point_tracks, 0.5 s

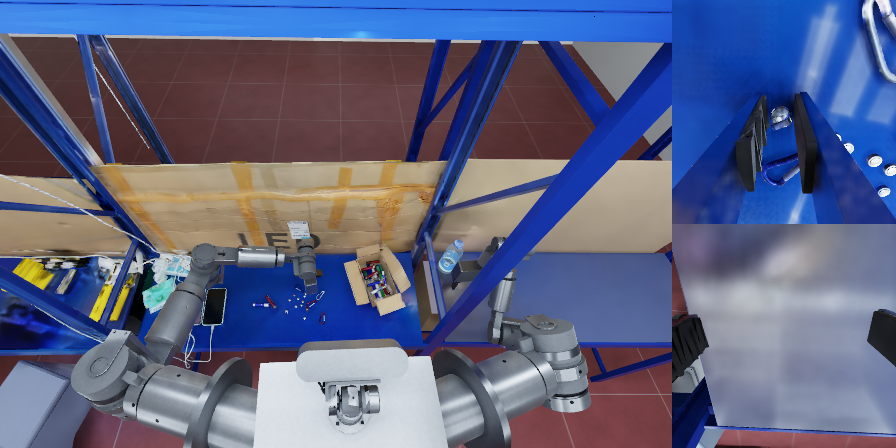R 517 244 1331, -3 59 81, 100 -4 6, 96. L -110 249 1391, -2 57 82, 22 80 -56, 15. Camera 1299, 1 -57 -82
0: (477.4, 271.3, 1.234)
1: (452.1, 286.3, 1.328)
2: (480.5, 284.8, 1.335)
10: (308.0, 270.9, 1.292)
11: (310.3, 288.0, 1.381)
12: (308.8, 280.3, 1.400)

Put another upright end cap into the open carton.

10: (307.9, 269.6, 1.283)
11: (310.1, 286.3, 1.373)
12: (308.8, 279.8, 1.390)
